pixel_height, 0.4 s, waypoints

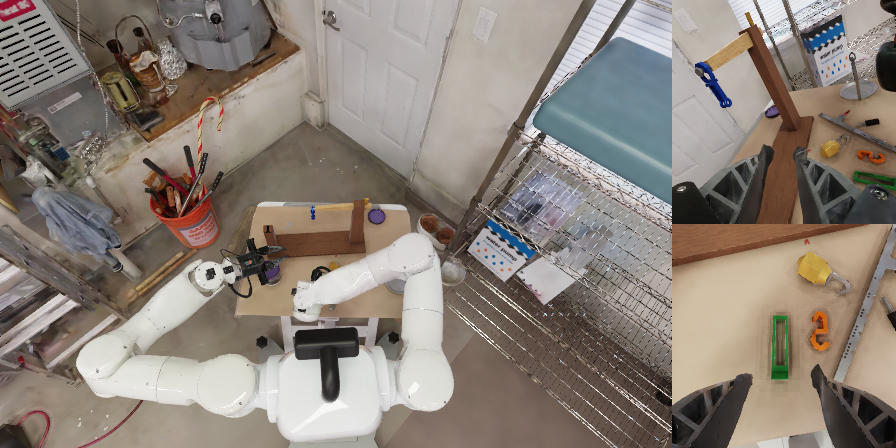R -38 1211 429, 6 91 40, 98 1 -18, 45. L -151 1079 511, 80 36 48, 34 37 -86, 22. Camera 1283, 2 86 50, 100 -2 0

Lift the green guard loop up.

R318293071500500500501 L270250229480458473501
